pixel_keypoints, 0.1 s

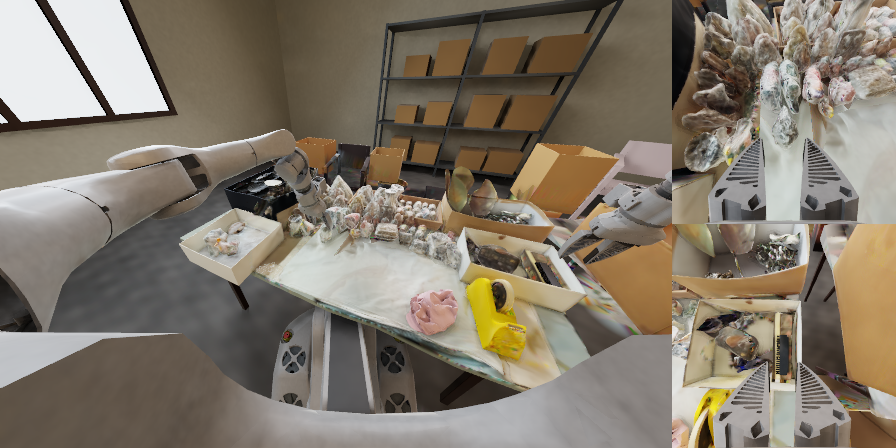R 711 96 557, 11 66 75, 91 23 -33, 48. L -60 3 821, 19 53 83, 88 28 -39, 74. Base. Camera 587, -1 -81 -58

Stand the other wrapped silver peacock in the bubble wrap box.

R778511500721542503756554497 L479480509497510505477499511 B500500500
